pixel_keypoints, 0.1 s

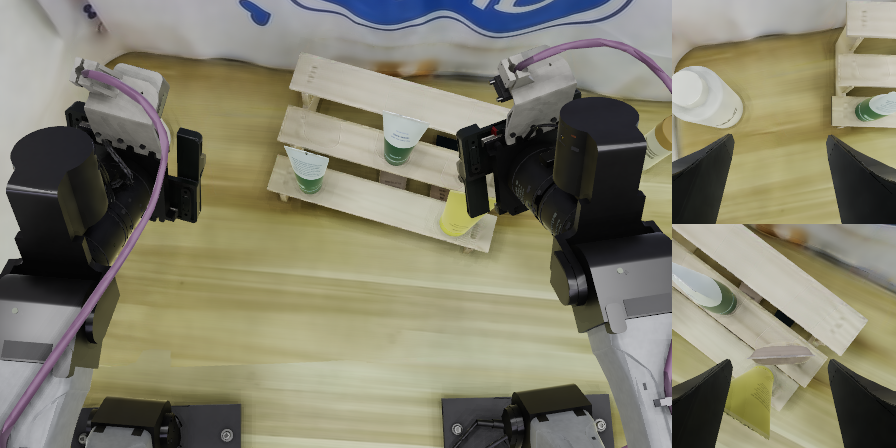R 168 -74 736, -28 -56 78, 93 -35 9, 72. L -174 -75 711, 23 -68 70, 96 26 -6, 70. Camera 905, 0 -20 -98

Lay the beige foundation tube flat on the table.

R714474498618408502692364500 L279511500375408500288373500
